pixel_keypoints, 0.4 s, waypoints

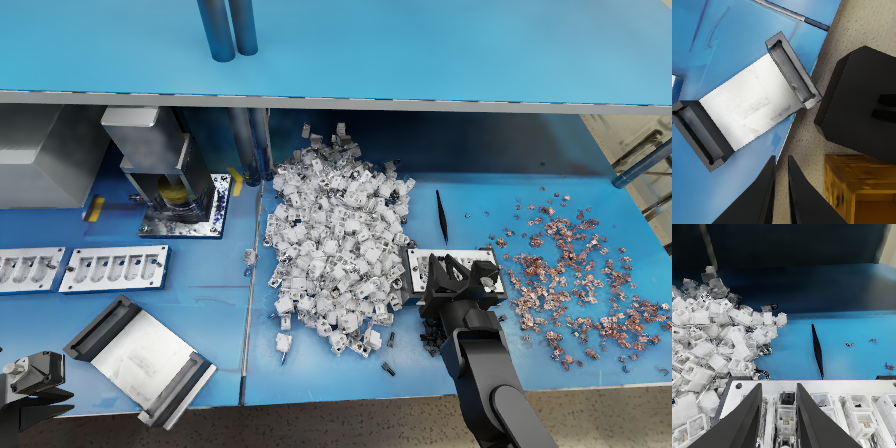R 180 63 534, -6 -72 70, 99 3 12, 25. L -306 199 343, 24 37 90, 41 80 -44, 9. Camera 553, 8 -50 -86

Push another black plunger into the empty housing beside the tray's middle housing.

R628652496590553495618553497 L102805500225790500225748500
